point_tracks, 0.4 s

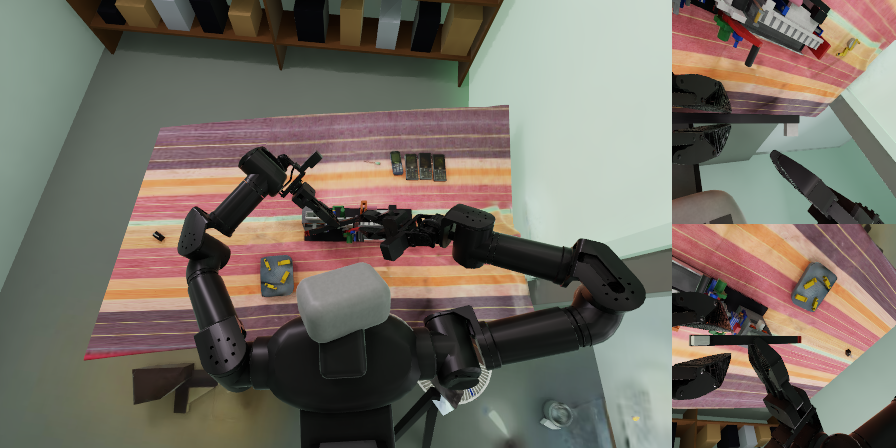R 74 1 986, -67 -6 74, -31 -89 -35, 25. L 2 -3 1045, 74 63 24, -1 37 -93, 12. Camera 1286, -2 -30 -96
0: (392.1, 226.8, 0.898)
1: (362.6, 230.7, 0.994)
2: (358.4, 217.6, 0.978)
10: (308.2, 198.9, 1.016)
11: (336.5, 225.0, 1.030)
12: (336.5, 221.3, 1.060)

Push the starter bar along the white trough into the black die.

0: (392.1, 226.8, 0.898)
1: (362.6, 230.8, 0.994)
2: (358.4, 217.5, 0.978)
10: (307.9, 198.6, 1.015)
11: (336.1, 224.1, 1.035)
12: (336.1, 221.8, 1.053)
